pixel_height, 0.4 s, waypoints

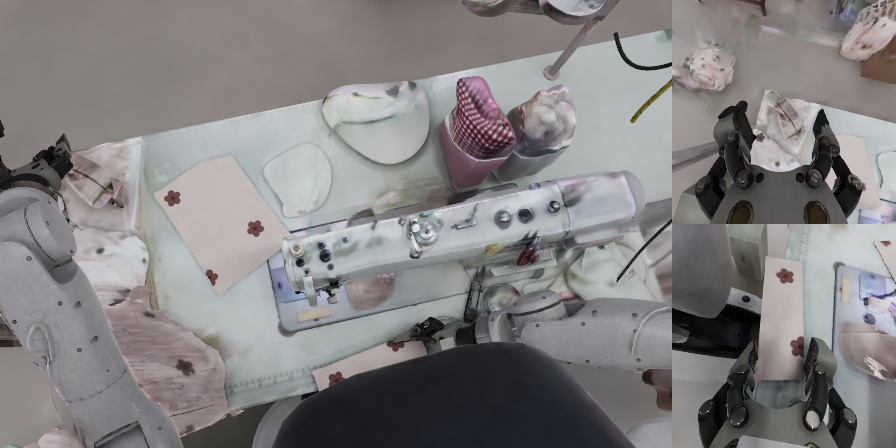R 119 986 -31, -79 58 -19, -34 -15 93, 67. L -458 806 275, -35 64 68, 89 0 46, 84. Camera 1006, 0 98 20, 100 0 0

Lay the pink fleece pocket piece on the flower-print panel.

R375362065495508507487 L036155200500500500502
